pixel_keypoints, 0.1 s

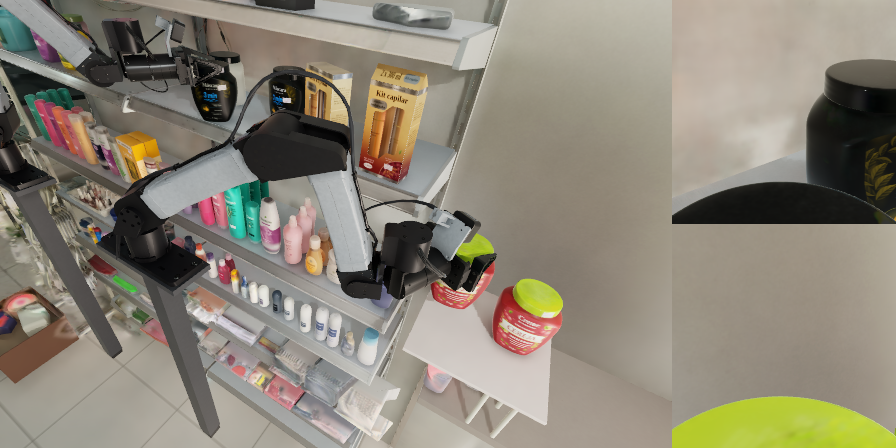R 255 39 628, 84 -30 44, 54 54 -65, 84. L -313 -406 843, 89 -24 38, 45 57 -69, 84. Camera 600, 8 -79 -60

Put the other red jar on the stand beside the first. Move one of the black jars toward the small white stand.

R593580546622530530657573547 L327278511381283521376270507
